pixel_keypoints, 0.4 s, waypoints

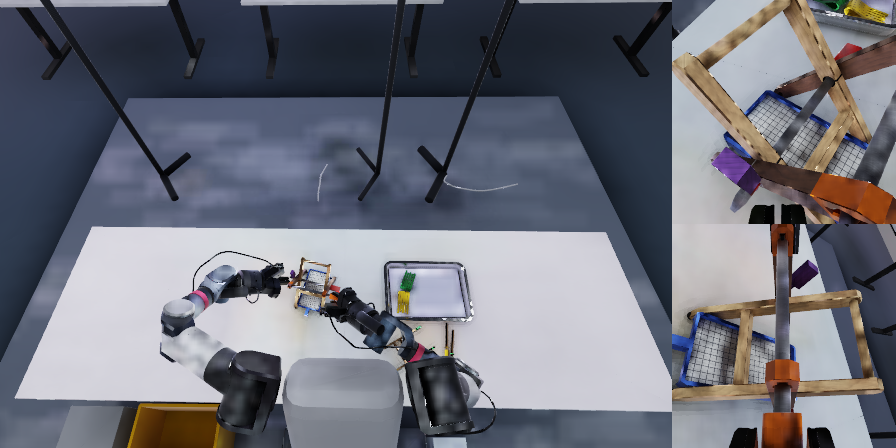R -6 269 1269, -60 -25 76, 20 -97 -16, 22. L -189 218 1337, 78 6 62, 33 81 -50, 0. Camera 1400, -1 -53 -85

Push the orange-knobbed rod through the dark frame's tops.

R518631501495613499497606502 L423586500452588500451581500
